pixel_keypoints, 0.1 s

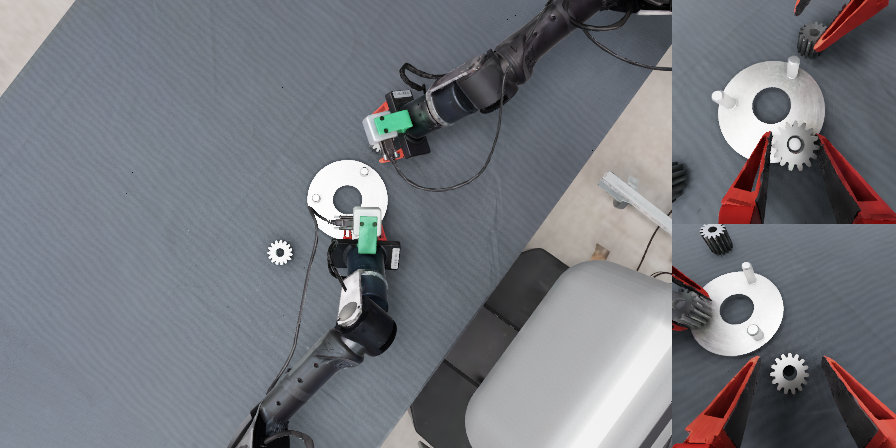R 73 -142 1010, -62 23 75, -31 -95 4, 64. L 47 7 1010, 2 -59 80, 100 2 0, 42. Camera 1037, 0 -5 -100

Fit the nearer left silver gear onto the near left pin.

R595340519551415517536342518 L529576503553507503503505503
